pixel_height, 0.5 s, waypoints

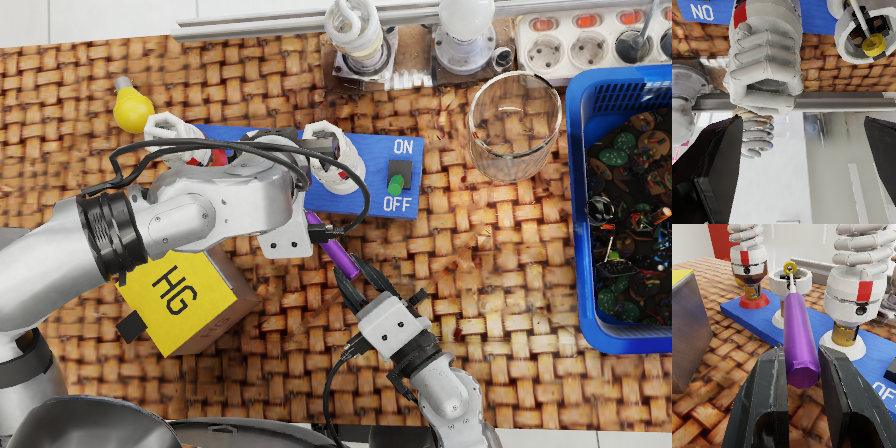R -125 753 69, -62 11 78, 78 1 62, 18. L -169 673 189, -3 87 48, -100 -2 -2, 68. Camera 853, -18 97 15, 98 18 0

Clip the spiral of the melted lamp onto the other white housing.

R345264101500499500486 L260141189499499502501
